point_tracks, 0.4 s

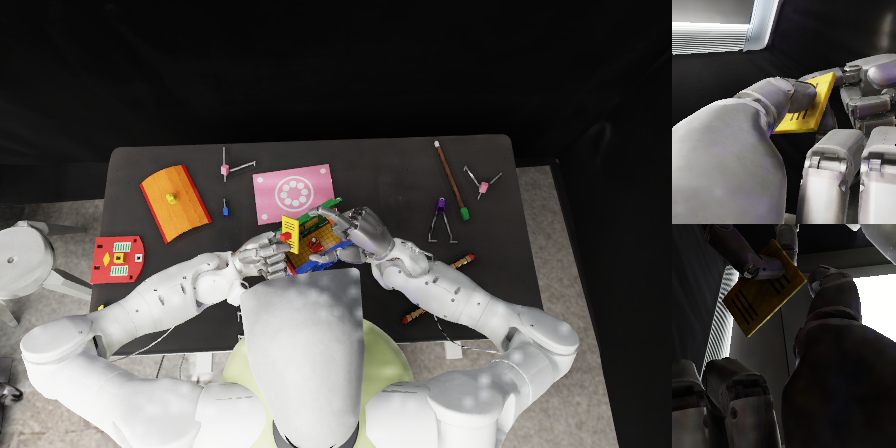R -45 20 956, -100 -4 6, -1 92 39, 88, tips -54 -43 203, -52 -143 201, -20 -74 103, 1 -77 96, 20 -84 87. L -93 42 954, 72 -6 -70, 66 -26 70, 2, tips -39 87 192, -38 97 192, -20 74 102, 0 76 96, 18 82 86. Camera 1217, 1 -33 -94
0: (371.9, 235.7, 0.949)
1: (314.2, 209.3, 0.935)
2: (314.4, 256.5, 0.977)
3: (-0.054, -0.043, 0.203)
4: (-0.052, -0.143, 0.201)
5: (-0.020, -0.074, 0.103)
6: (0.001, -0.077, 0.096)
7: (0.020, -0.084, 0.087)
10: (257.2, 245.7, 1.037)
11: (295.4, 242.6, 0.962)
12: (287.6, 245.8, 0.946)
13: (-0.039, 0.087, 0.192)
14: (-0.038, 0.097, 0.192)
15: (-0.020, 0.074, 0.102)
16: (0.000, 0.076, 0.096)
17: (0.018, 0.082, 0.086)

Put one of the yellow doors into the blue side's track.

0: (372.3, 233.2, 0.940)
1: (313.2, 208.7, 0.934)
2: (315.9, 254.3, 0.976)
3: (-0.053, -0.044, 0.203)
10: (246.5, 244.3, 1.032)
11: (283.6, 241.6, 0.956)
12: (276.4, 244.3, 0.942)
14: (-0.038, 0.098, 0.192)
